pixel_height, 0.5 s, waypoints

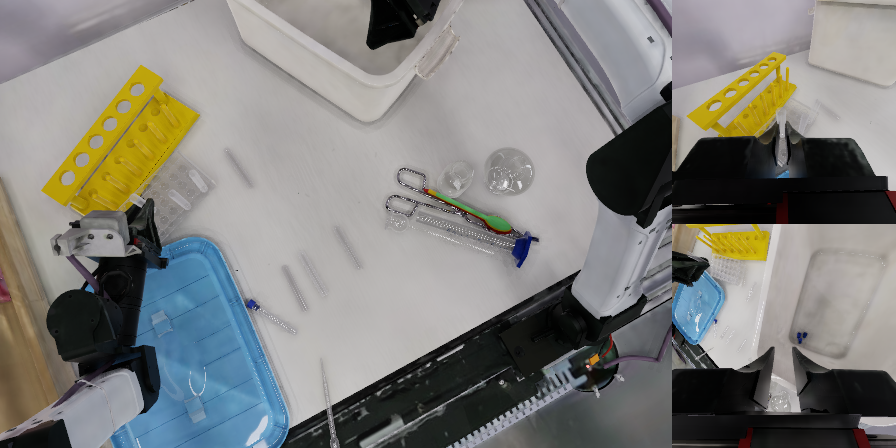R 55 561 376, -70 72 2, 33 30 90, 28. L -268 672 169, 2 10 100, 100 2 -2, 10. Camera 757, 1 98 21, 100 -1 0

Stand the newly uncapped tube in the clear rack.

R361071226500502494501 L145209077498500499490
